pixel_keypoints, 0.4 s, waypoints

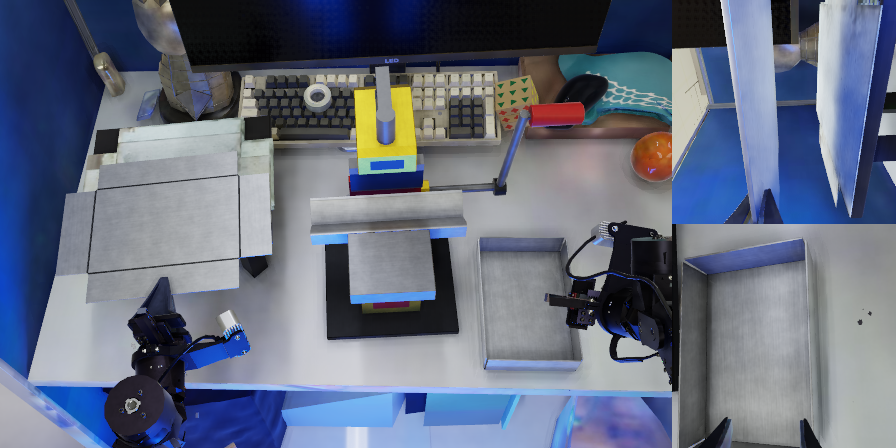R 319 98 959, -15 -4 99, 98 15 15, 31. L -209 77 906, -8 -85 52, 6 52 85, 2. Camera 1011, -7 -52 -85

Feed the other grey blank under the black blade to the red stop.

R815672483717618453744640479 L373854451378705453375697457
